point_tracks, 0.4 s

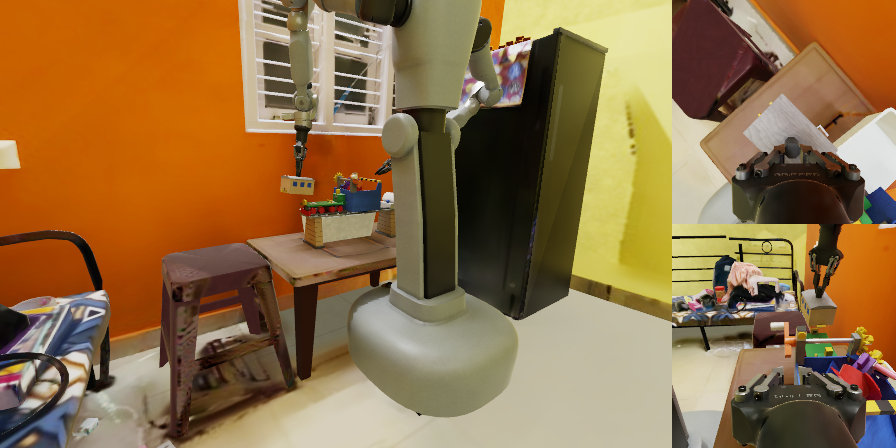R 191 -230 1417, -79 51 -34, -50 -21 84, 20. L -161 -221 1337, -11 98 15, 13 -13 98, 20. Camera 450, 1 -97 -25
0: (397.4, 161.6, 1.458)
1: (381.0, 173.6, 1.400)
2: (375.6, 173.0, 1.434)
10: (301.0, 143.6, 1.319)
11: (299.6, 172.4, 1.357)
12: (297.2, 172.2, 1.317)

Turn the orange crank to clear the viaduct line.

0: (397.3, 161.6, 1.458)
1: (381.0, 173.6, 1.400)
2: (375.5, 172.9, 1.434)
10: (322.2, 151.0, 1.362)
11: (319.0, 178.6, 1.389)
12: (317.7, 178.5, 1.370)
